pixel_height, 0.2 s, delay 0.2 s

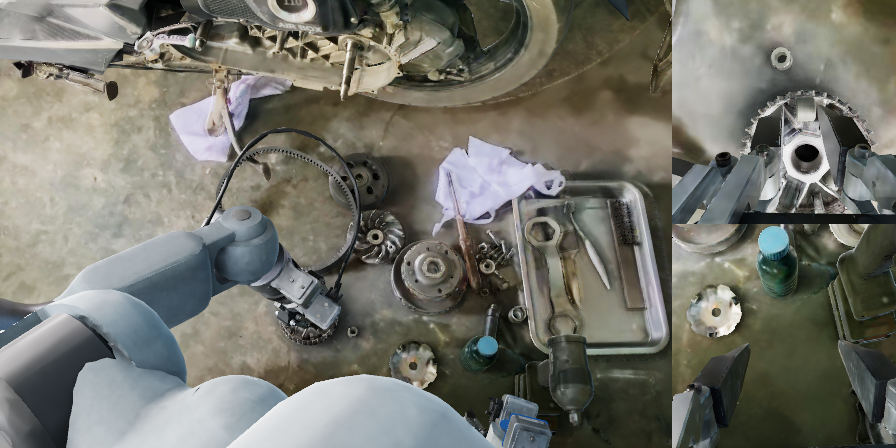R 223 1032 86, 12 88 45, 96 0 -26, 60. L -19 1154 256, 36 92 -14, -56 10 -82, 23. Camera 1208, 0 94 35, 100 0 0

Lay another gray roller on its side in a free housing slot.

R492419175500500500501 L323322041499499500501
